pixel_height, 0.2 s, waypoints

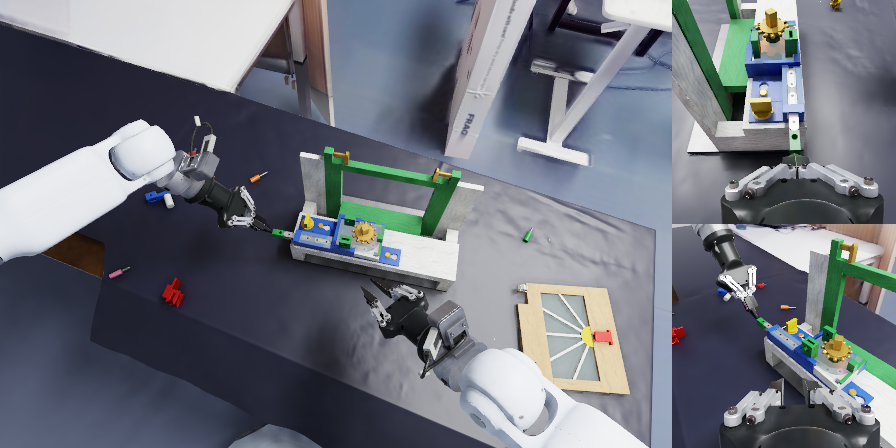R 59 723 232, -49 58 66, 80 -1 60, 22. L -140 802 378, 61 78 -14, -22 0 -98, 0. Camera 898, 0 90 44, 100 0 0

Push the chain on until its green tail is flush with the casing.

R369286175500500500501 L273231098500500499500
